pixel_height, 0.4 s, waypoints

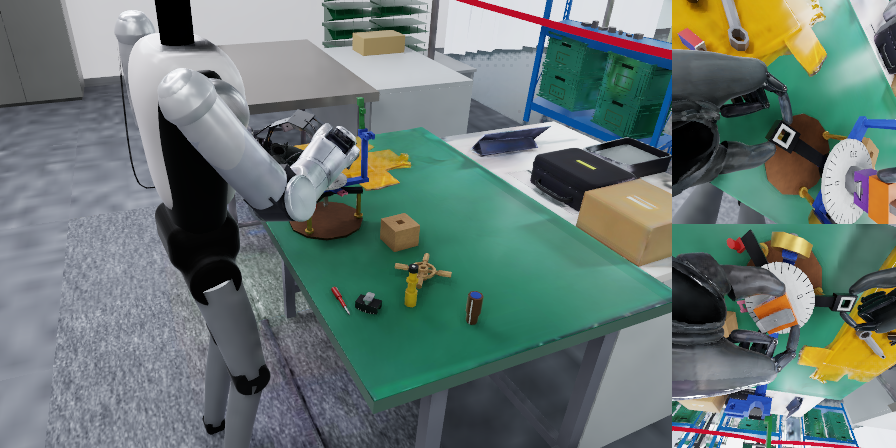R -38 598 1336, -39 87 29, 54 -4 84, 39, tips 74 130 69, 41 141 146, 26 99 68, 2 107 72, -20 113 68. L -96 666 1439, 51 35 -79, -84 0 -54, 30, tips 51 -124 90, 6 -132 148, -8 -97 68, -29 -99 69, -49 -97 67. Camera 768, 0 51 86, 100 0 0

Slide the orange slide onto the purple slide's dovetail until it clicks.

R321163171500503501498t500500500i500499500m500500500r500500500 L302170102500500500511i500501500l500500500
